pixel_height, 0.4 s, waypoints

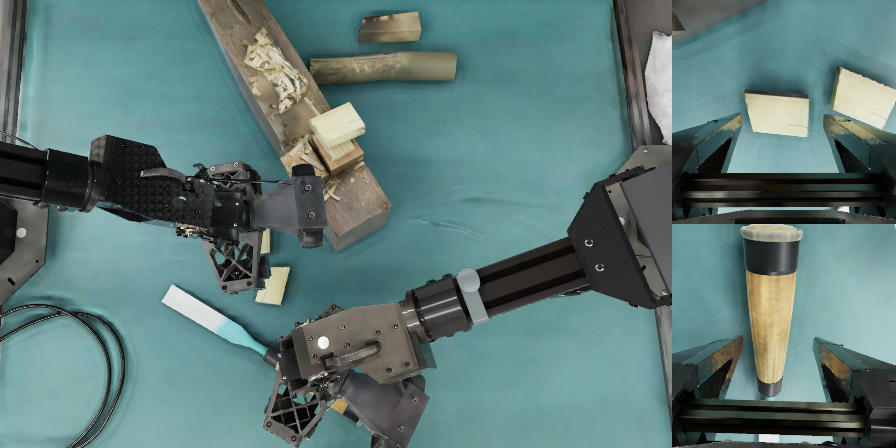R -20 749 -49, -4 98 -20, -48 -19 -86, 54. L -97 766 135, 19 98 3, 13 0 -99, 62. Camera 797, 1 98 19, 100 -1 0

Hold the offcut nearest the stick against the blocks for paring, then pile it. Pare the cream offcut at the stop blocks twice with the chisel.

R315380026500499498499 L256236018500500501501
